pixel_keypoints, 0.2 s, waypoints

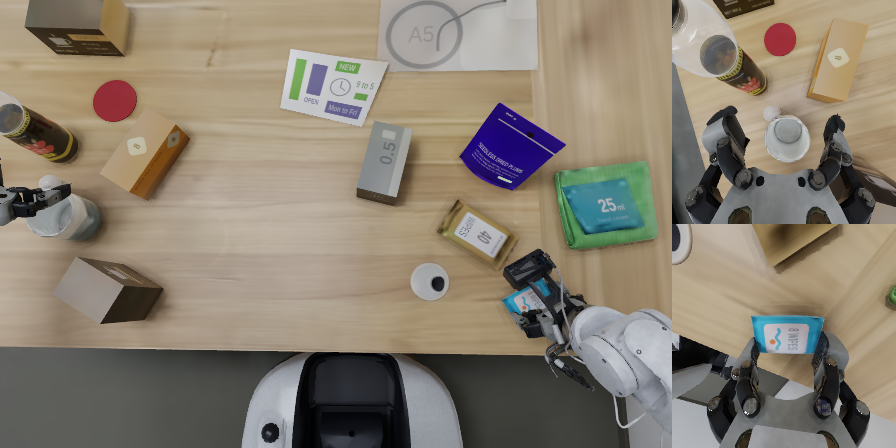R 354 146 811, -9 -6 99, 87 -49 5, 77. L -503 -76 758, 18 -50 85, 96 27 -4, 107. Camera 866, -4 -17 -98

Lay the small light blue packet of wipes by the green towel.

R734651513676639511711606510 L145484500238449500166418500
